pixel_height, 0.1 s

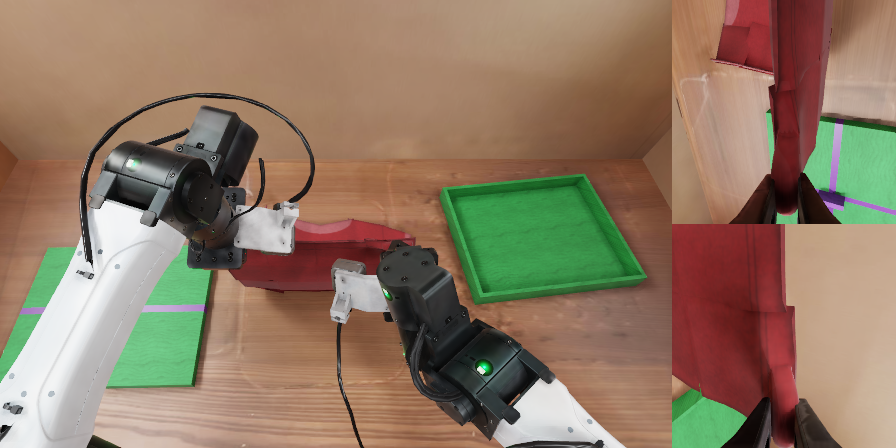R 88 507 288, -6 46 88, -6 -89 46, 11. L -151 498 301, -5 94 34, 0 35 -94, 10. Camera 783, 0 83 55, 100 0 0

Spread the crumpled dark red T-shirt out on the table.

R395310203484505502489 L240303217471498495490
